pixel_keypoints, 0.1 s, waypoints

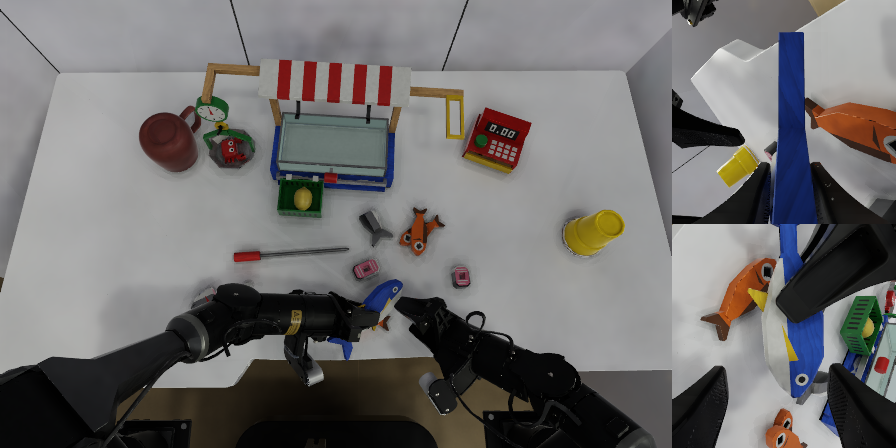R 115 144 661, -63 -22 75, -44 -69 -58, 56. L 49 147 687, 84 12 53, -50 -22 84, 20. Camera 757, 0 -31 -95

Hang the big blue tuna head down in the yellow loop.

R654727517585691500578649504 L457626488520630480532636484
